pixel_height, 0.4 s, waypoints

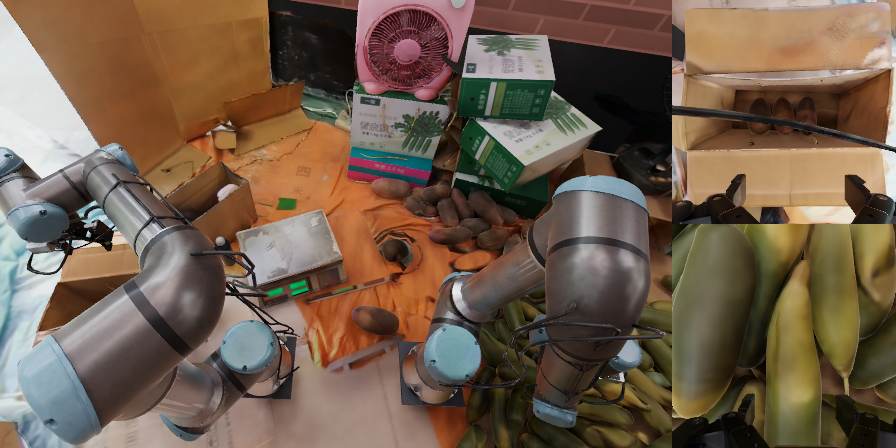R 629 1062 178, 5 100 -1, -25 0 -97, 74. L -593 791 427, 0 100 -1, -99 0 -14, 88. Camera 1211, 2 84 54, 100 -2 0

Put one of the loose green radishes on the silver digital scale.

R544382101500500500501 L091250421
